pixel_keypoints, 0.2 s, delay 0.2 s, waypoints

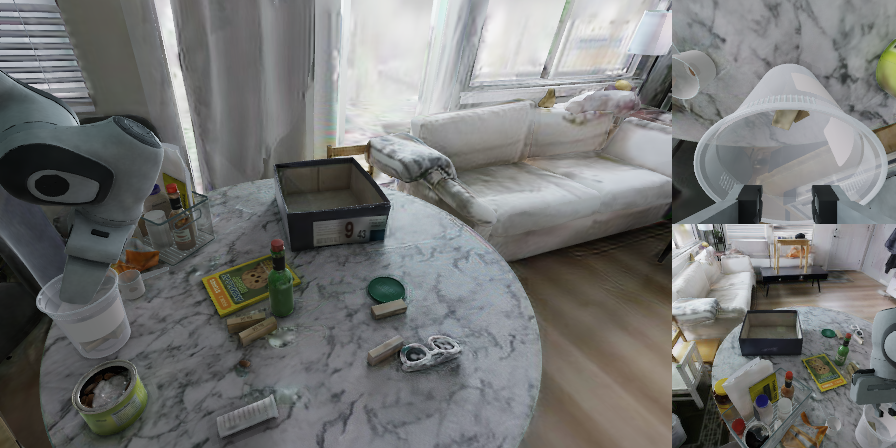R -427 90 580, -54 78 33, 33 56 -76, 28. Camera 568, 3 -83 -56

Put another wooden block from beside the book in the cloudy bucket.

R296469457285549471281574475
